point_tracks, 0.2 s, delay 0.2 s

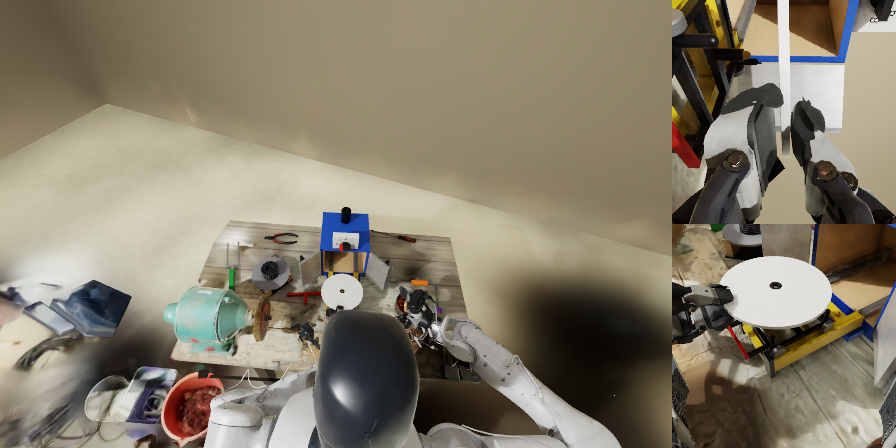R 179 258 975, -82 -34 46, 56 -63 54, 119. L 14 303 1044, 13 -71 69, 3 -69 -72, 5. Camera 1106, 2 -65 -76
0: (424.6, 319.1, 0.920)
1: (379.9, 318.5, 0.937)
2: (399.1, 286.1, 1.013)
10: (335.7, 342.6, 0.961)
11: (340.2, 307.5, 1.035)
12: (339.9, 310.9, 1.053)

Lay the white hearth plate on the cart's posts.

0: (424.6, 319.2, 0.920)
1: (379.9, 318.6, 0.937)
2: (399.1, 286.1, 1.013)
10: (338.3, 341.0, 0.971)
11: (341.8, 306.6, 1.048)
12: (341.5, 309.4, 1.062)
